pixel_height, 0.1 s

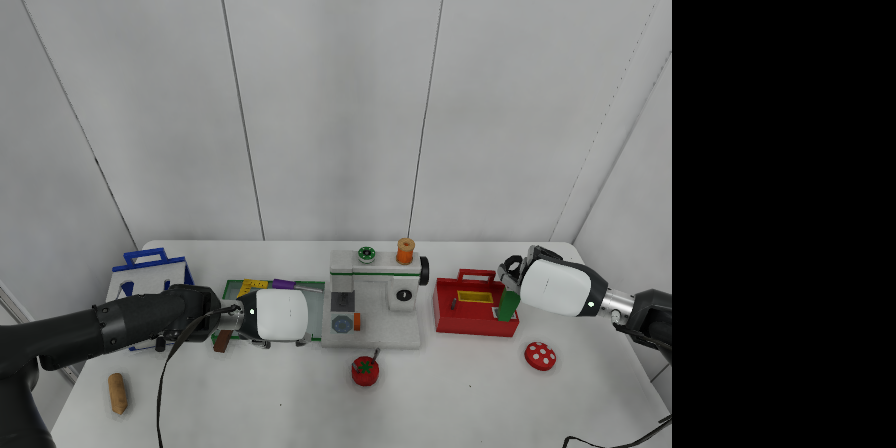R 357 603 527, 7 67 74, -100 2 8, 71, tips -63 106 176, -56 200 166, -41 122 106, -58 127 97, -85 124 93. L -109 706 436, -10 96 28, 99 7 10, 48, tips -5 118 188, -5 186 181, 5 124 115, 24 130 113, 45 130 116. Camera 828, -1 67 74, 100 1 0

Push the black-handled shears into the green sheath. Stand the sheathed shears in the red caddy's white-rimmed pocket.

R527270225500501499453t500499500i500500500 L267343113512506498497t500501500i500500500
